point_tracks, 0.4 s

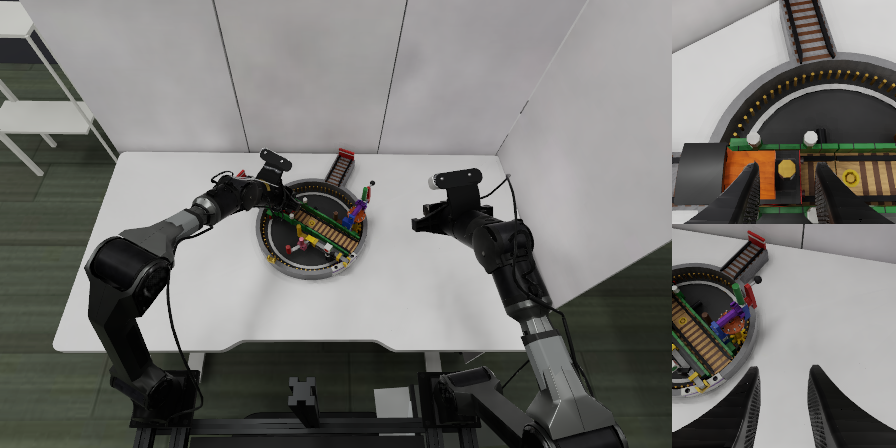R 191 -29 744, -19 -25 95, 97 -17 15, 26. L -123 -77 963, 32 -7 94, 85 47 -25, 29. Camera 939, 3 -51 -86
0: (467.8, 224.6, 0.630)
1: (424.5, 210.8, 0.740)
2: (446.8, 206.8, 0.747)
10: (262.1, 192.6, 0.850)
11: (294.6, 197.3, 0.957)
12: (278.5, 188.4, 0.969)

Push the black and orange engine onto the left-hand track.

0: (468.5, 224.6, 0.631)
1: (425.1, 210.4, 0.741)
2: (447.8, 206.4, 0.748)
10: (265.0, 194.5, 0.865)
11: (296.6, 198.9, 0.972)
12: (280.6, 190.1, 0.985)
